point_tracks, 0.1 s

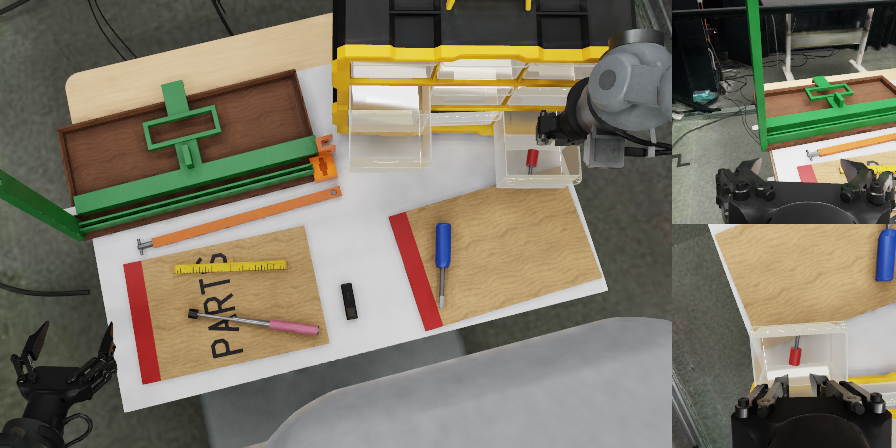R 321 -124 1119, -2 9 100, -100 -3 -2, 26. L -353 139 1021, 4 -67 74, 100 1 -4, 89. Camera 1197, 0 -21 -98
0: (575.9, 124.0, 0.999)
1: (564.2, 142.3, 1.119)
2: (533.7, 141.4, 1.118)
10: (51.1, 399.0, 0.932)
11: (118.3, 325.9, 1.019)
12: (39.9, 324.5, 1.023)

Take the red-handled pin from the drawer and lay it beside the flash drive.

0: (573.3, 119.2, 1.003)
1: (563.8, 138.7, 1.122)
2: (532.5, 138.6, 1.122)
